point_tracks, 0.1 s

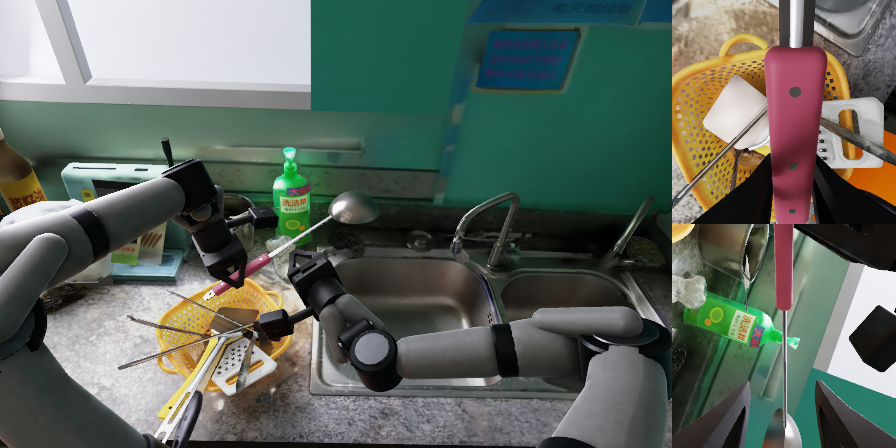R -62 68 782, -47 -44 76, -32 -72 -62, 41. L -179 97 808, 23 76 61, 47 46 -75, 23. Camera 978, 3 -76 -65
0: (332.4, 303.4, 0.691)
1: (306.5, 274.6, 0.801)
2: (293.4, 251.3, 0.763)
10: (209.1, 227.8, 0.735)
11: (239.5, 285.4, 0.792)
12: (232.3, 272.2, 0.824)

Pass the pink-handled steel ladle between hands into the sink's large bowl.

0: (331.0, 303.1, 0.693)
1: (305.5, 274.1, 0.803)
2: (292.6, 251.0, 0.765)
10: (209.0, 228.1, 0.735)
11: (237.3, 282.2, 0.800)
12: (233.7, 275.8, 0.816)
